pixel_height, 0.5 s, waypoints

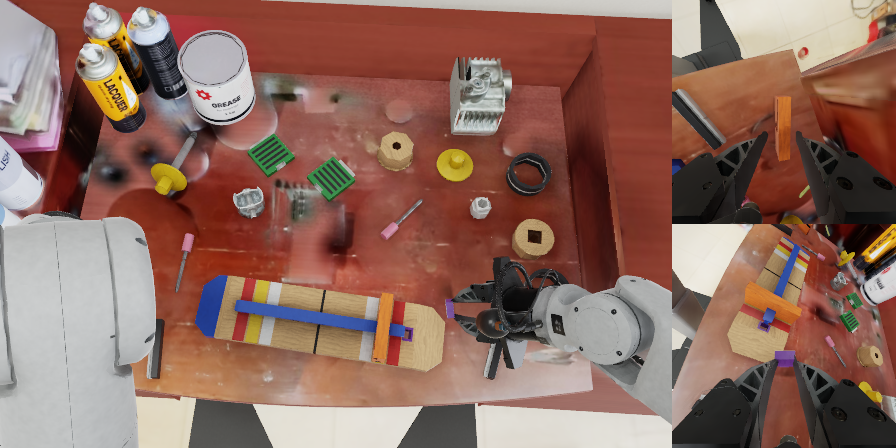R 176 884 225, -57 78 25, -12 -38 92, 23. L -368 908 240, -20 98 10, -87 -22 44, 41. Camera 972, 0 93 38, 100 0 0

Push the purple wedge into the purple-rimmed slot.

R443310105490503512477 L093304064500500500501
